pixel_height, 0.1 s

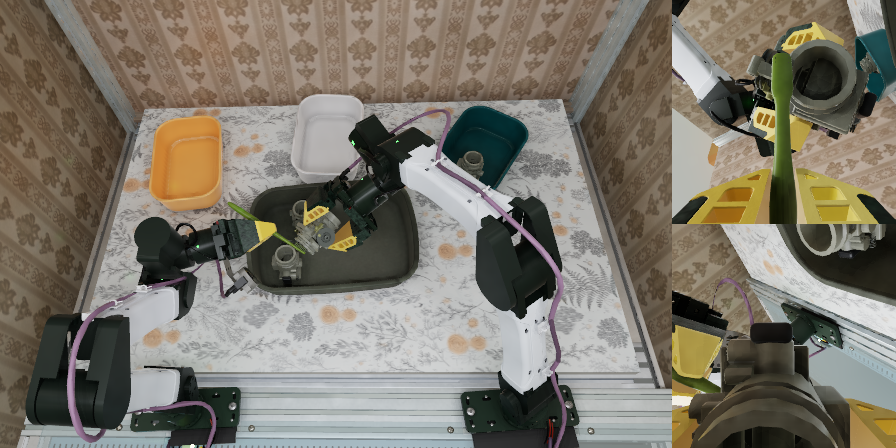R -63 756 425, -79 48 -39, 61 70 -36, 59. L -150 726 415, 97 -5 24, -8 88 47, 12. Camera 956, -4 86 50, 100 5 0

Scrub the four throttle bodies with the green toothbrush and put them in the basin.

R320231200500500500459 L263226215493493500488
